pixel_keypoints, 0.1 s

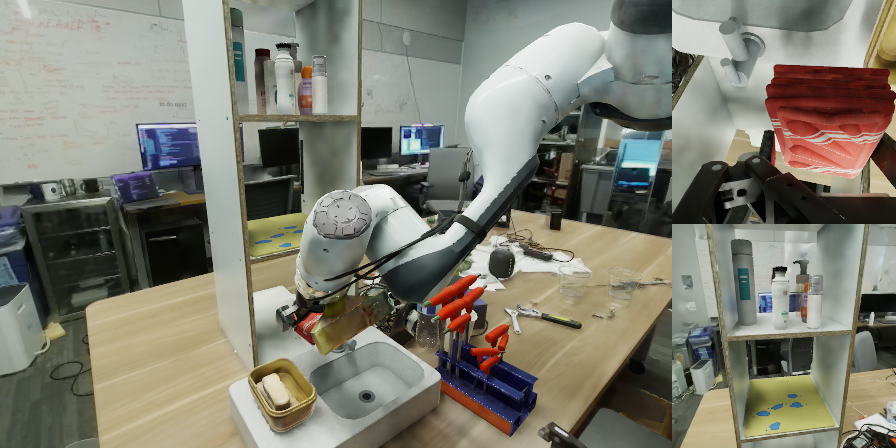R -53 184 682, -17 57 80, -82 37 -43, 68. Camera 596, 0 -96 -28

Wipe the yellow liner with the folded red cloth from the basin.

R476518520480560503459574530
